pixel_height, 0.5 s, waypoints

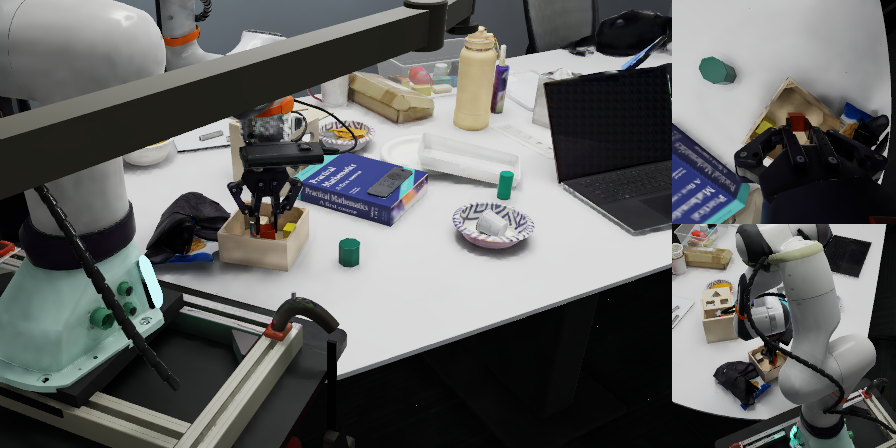R -127 613 1038, -3 99 -12, -94 -7 -32, 28. Camera 666, 0 50 86, 100 0 0

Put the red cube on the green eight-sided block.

R294191127499477500472
